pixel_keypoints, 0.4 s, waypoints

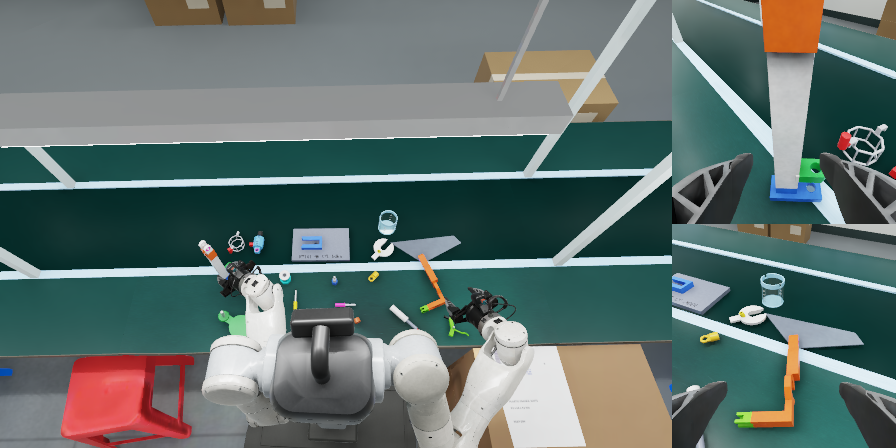R 390 230 1223, -28 -36 89, 92 -35 15, 82. L -388 168 1356, -67 -20 72, 62 -69 37, 49. Camera 1395, -1 -50 -86

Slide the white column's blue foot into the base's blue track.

L402584516393559513381577516
